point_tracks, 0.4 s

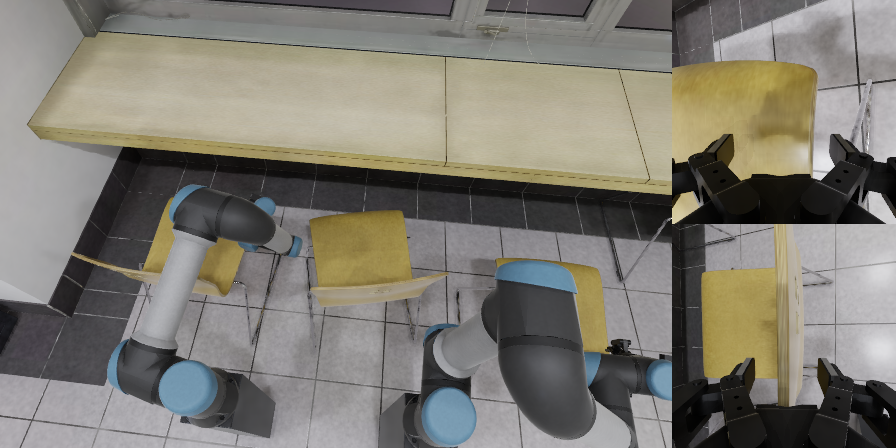R 733 371 1081, 24 21 95, -11 98 -18, 56. L -372 -2 1706, -42 20 89, 86 39 32, 85. Camera 1213, 0 -49 -87
0: (631.6, 369.7, 0.967)
1: (611.3, 348.9, 1.088)
2: (611.5, 378.5, 1.074)
10: (254.3, 217.2, 1.600)
11: (259.1, 228.3, 1.723)
12: (235.8, 218.5, 1.689)

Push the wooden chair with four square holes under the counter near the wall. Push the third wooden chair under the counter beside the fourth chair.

0: (628.9, 360.9, 0.979)
1: (609.0, 341.4, 1.100)
2: (609.3, 370.7, 1.086)
10: (250.2, 216.8, 1.606)
11: (255.3, 227.7, 1.729)
12: (231.9, 218.0, 1.696)
